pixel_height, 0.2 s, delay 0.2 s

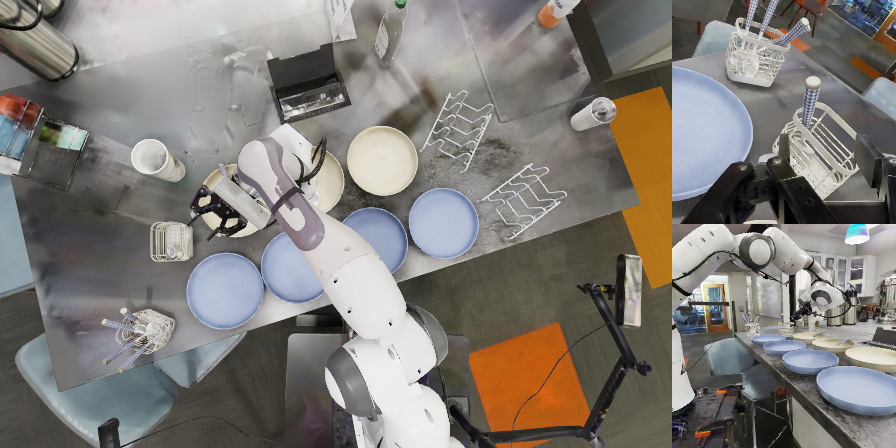R -286 832 63, -72 33 -60, -69 -42 59, 54. Camera 988, 6 99 9, 100 -6 0

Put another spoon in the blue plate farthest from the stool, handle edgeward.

R183251145502502500499
